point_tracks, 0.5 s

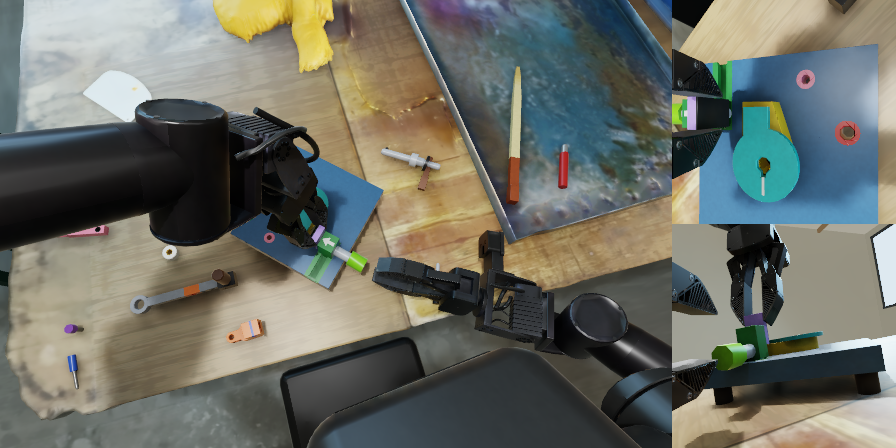R 77 81 631, -97 -25 8, -5 46 89, 41. L -39 13 626, 24 44 87, 49 -82 28, 29. Camera 709, 0 -32 -95
0: (450.1, 289.3, 0.622)
1: (384.0, 264.6, 0.604)
2: (378.3, 277.0, 0.658)
10: (288.5, 196.2, 0.522)
11: (320.6, 219.8, 0.632)
12: (305.7, 243.8, 0.619)

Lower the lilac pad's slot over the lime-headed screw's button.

0: (450.1, 289.2, 0.622)
1: (384.0, 264.6, 0.604)
2: (378.3, 277.0, 0.658)
10: (289.2, 197.3, 0.527)
11: (316.4, 227.4, 0.634)
12: (310.5, 237.1, 0.628)
